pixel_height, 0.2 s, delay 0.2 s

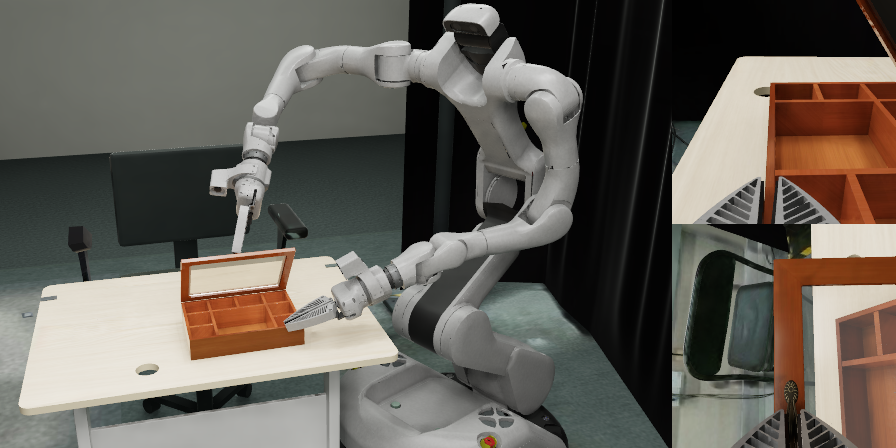R -225 636 1575, -10 58 -81, -17 79 59, 6. L -101 791 1507, -90 34 -26, -27 0 96, 7. Base. Camera 847, 0 34 94, 100 0 0

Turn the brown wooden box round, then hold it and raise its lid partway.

R236246215496500498494 L291324056500500500493 B500500500
